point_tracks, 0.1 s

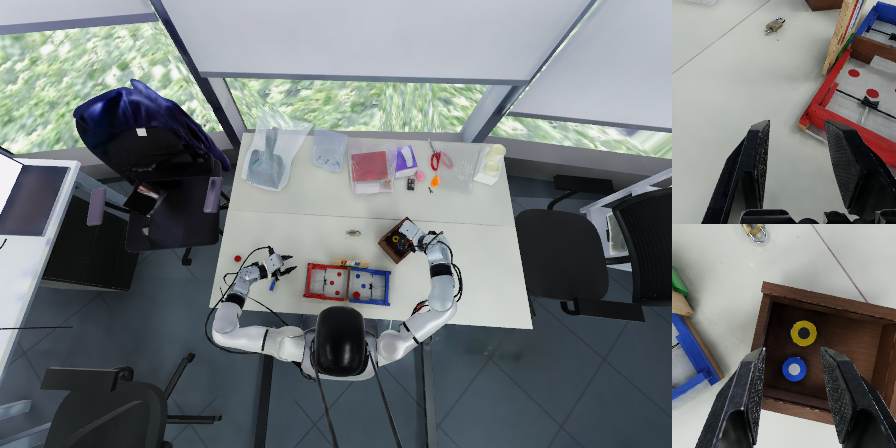R 242 59 1031, -44 -3 90, 61 -75 27, 36. L -162 142 1036, 80 -20 57, 43 85 -31, 37. Camera 1122, 1 -32 -95
0: (425.9, 242.9, 0.923)
1: (397.9, 245.9, 1.023)
2: (406.1, 234.3, 1.038)
10: (261.3, 272.2, 0.968)
11: (295.1, 269.4, 1.027)
12: (289.2, 255.6, 1.045)

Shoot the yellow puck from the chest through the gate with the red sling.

0: (426.5, 242.6, 0.929)
1: (398.5, 244.1, 1.030)
2: (407.6, 233.0, 1.045)
10: (261.3, 272.2, 0.968)
11: (295.1, 269.3, 1.028)
12: (289.2, 255.7, 1.045)
